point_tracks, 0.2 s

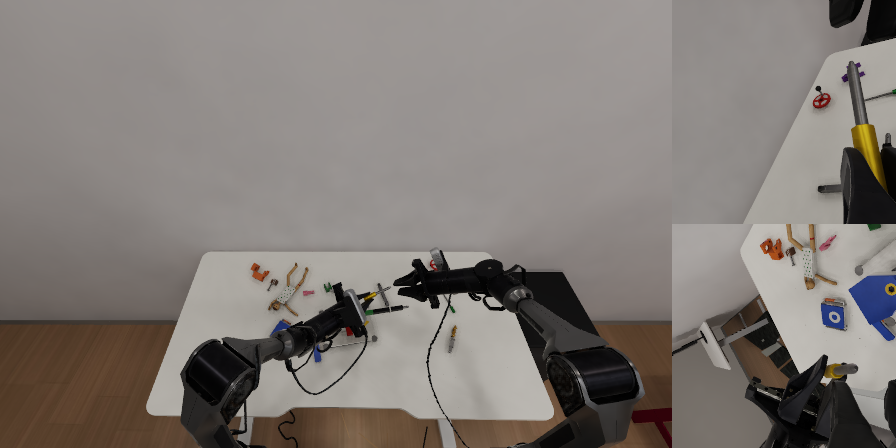R 171 166 797, -80 22 56, 44 85 30, 23. L 85 202 821, 75 -28 59, 42 90 -10, 12. Camera 1019, -2 -67 -75
0: (446.0, 281.7, 0.730)
1: (397.5, 280.3, 0.790)
2: (403.5, 293.0, 0.803)
10: (333.9, 318.4, 0.750)
11: (369.7, 303.3, 0.819)
12: (364.7, 292.4, 0.823)

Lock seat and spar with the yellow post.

0: (464.4, 289.7, 0.726)
1: (416.8, 287.6, 0.803)
2: (424.5, 299.3, 0.815)
10: (341.0, 317.4, 0.759)
11: (372.5, 304.9, 0.839)
12: (370.9, 297.9, 0.839)
